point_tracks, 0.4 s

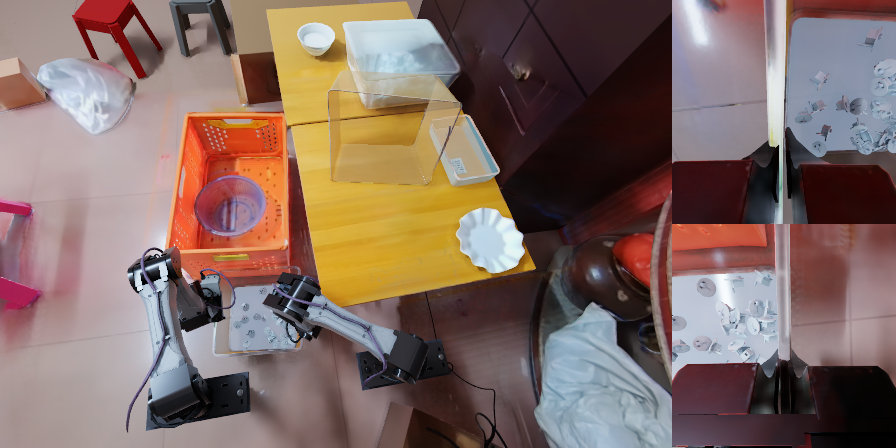R -132 300 1211, -17 -24 96, 98 2 18, 5. L -412 314 1184, -1 2 100, 100 -10 1, 4. Camera 844, 8 -42 -90
0: (302.0, 323.8, 1.097)
1: (296.3, 306.4, 1.209)
2: (303.2, 306.3, 1.214)
10: (207.8, 321.1, 1.064)
11: (223.8, 311.8, 1.184)
12: (217.1, 312.4, 1.184)

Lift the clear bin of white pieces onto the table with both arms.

0: (299.1, 327.1, 1.060)
1: (294.3, 308.8, 1.173)
2: (300.0, 308.5, 1.177)
10: (201.7, 324.5, 1.028)
11: (218.1, 314.9, 1.149)
12: (212.3, 315.4, 1.148)
